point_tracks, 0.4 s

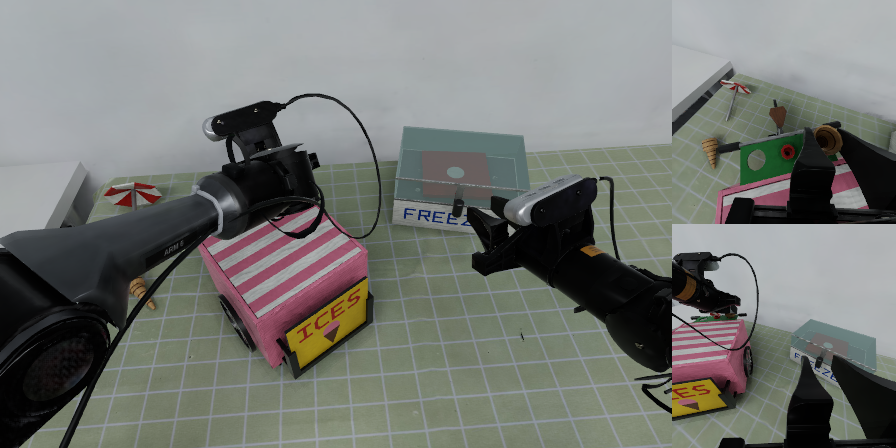R 191 -16 553, -44 -46 77, 88 -38 28, 33. L -112 -75 648, -27 -14 95, 92 -33 21, 31. Camera 606, -5 -66 -75
0: (567.3, 260.5, 0.460)
1: (470.1, 218.9, 0.546)
2: (503.1, 203.3, 0.560)
10: (270.6, 176.3, 0.534)
11: (276.9, 168.5, 0.653)
12: (244.1, 179.0, 0.643)

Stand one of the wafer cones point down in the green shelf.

0: (567.2, 260.6, 0.460)
1: (469.9, 219.0, 0.546)
2: (503.2, 203.3, 0.561)
10: (271.4, 180.2, 0.538)
11: (276.4, 173.2, 0.658)
12: (246.1, 182.5, 0.648)
